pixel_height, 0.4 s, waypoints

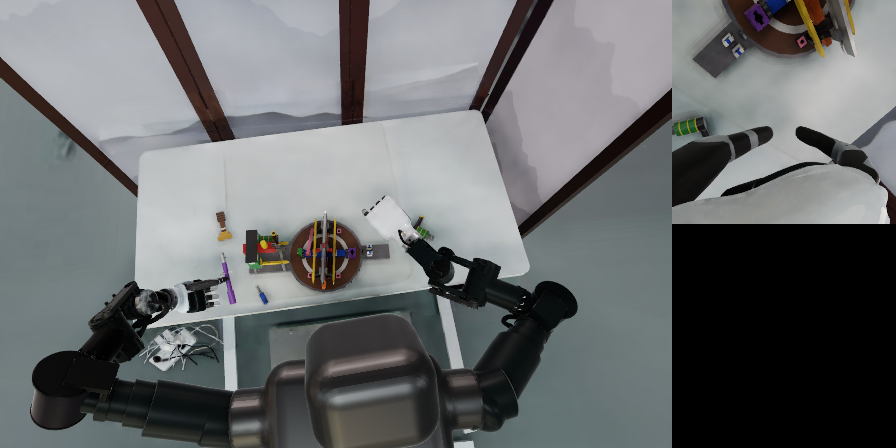R 83 1025 406, -18 93 33, -79 -34 51, 17, tips -29 133 182, -35 168 191, -34 130 137, -57 133 135, -75 133 133. L -296 1050 255, 83 15 53, -33 90 28, 10, tips 45 133 179, 52 161 187, 48 129 136, 70 130 131, 89 132 128. Camera 1244, -1 93 36, 100 2 0

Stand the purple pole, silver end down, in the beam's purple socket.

R374220219500500500505t500501500i500499500 L232278206500493477490t500500500i500500500r500500500
